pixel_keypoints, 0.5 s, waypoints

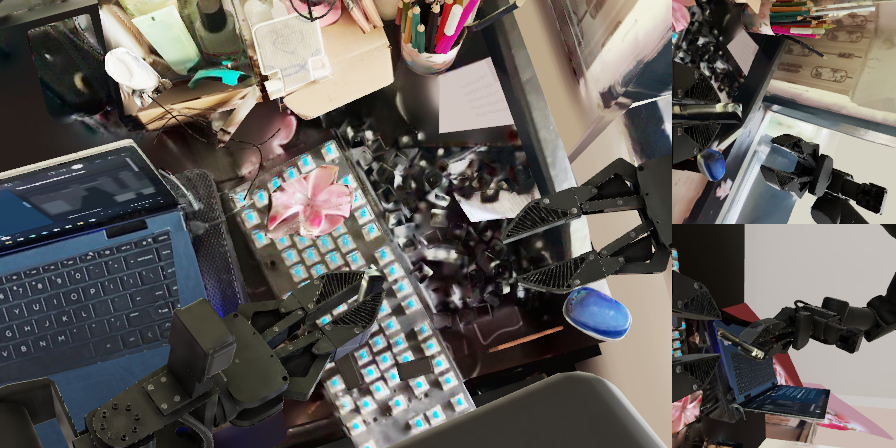R 157 22 869, -94 34 11, -31 -93 18, 33. L 25 61 883, 78 -45 44, 61 70 -37, 17. Camera 1065, 0 -18 -98

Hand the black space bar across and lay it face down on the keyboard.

R824462494699579496676484497 L468726466548632518529619512
